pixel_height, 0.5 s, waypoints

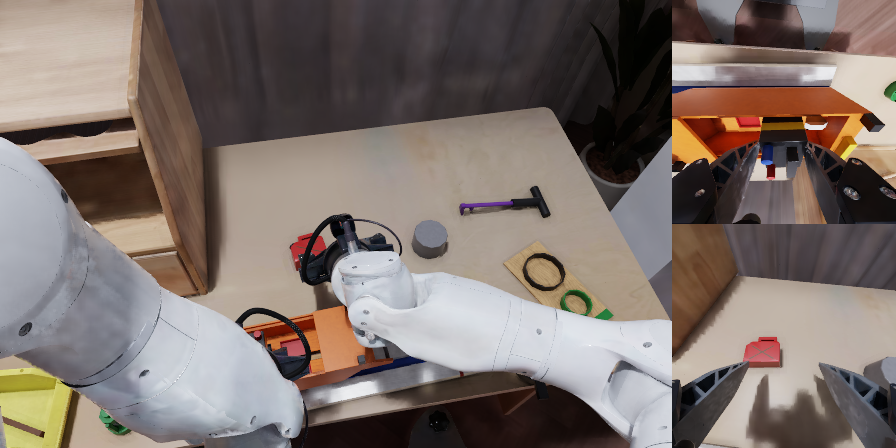R 2 731 420, -22 71 67, 95 1 31, 85. L -121 705 228, -14 86 48, -97 -3 -22, 47. Camera 817, 0 84 55, 100 0 0

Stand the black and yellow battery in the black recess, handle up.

R337252086500500500501 L253361098500500500455
